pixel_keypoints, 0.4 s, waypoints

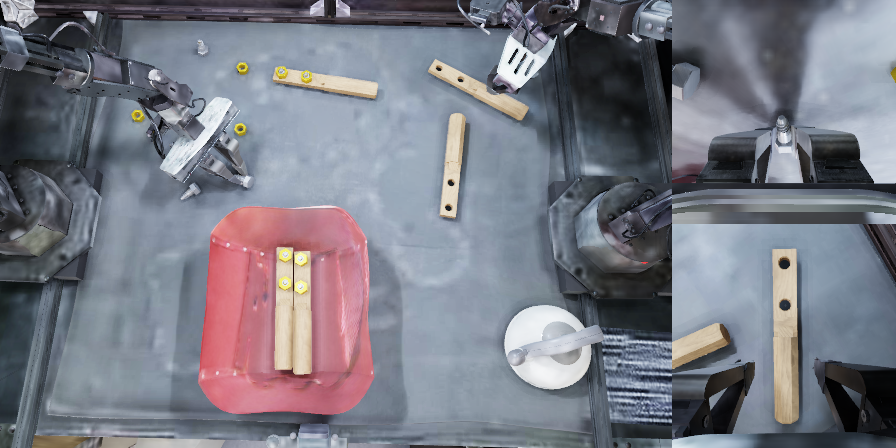R 275 -250 874, -22 17 96, 54 -80 26, 48. L -165 -82 881, 45 53 72, 53 -81 26, 9. Camera 831, 0 -30 -95

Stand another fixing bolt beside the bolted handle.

R703226500653300501669261499 L365313404408389424399401427
